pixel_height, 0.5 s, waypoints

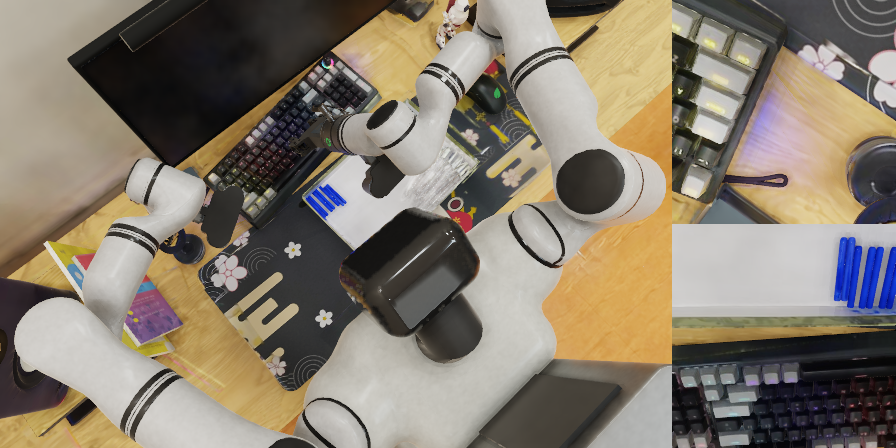R -56 833 375, -41 83 38, -68 0 -73, 41. L -302 905 222, -26 96 8, -28 1 -96, 20. Camera 975, 0 97 24, 100 0 0

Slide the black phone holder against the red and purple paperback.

R304133141500500500501 L172224078500500500480
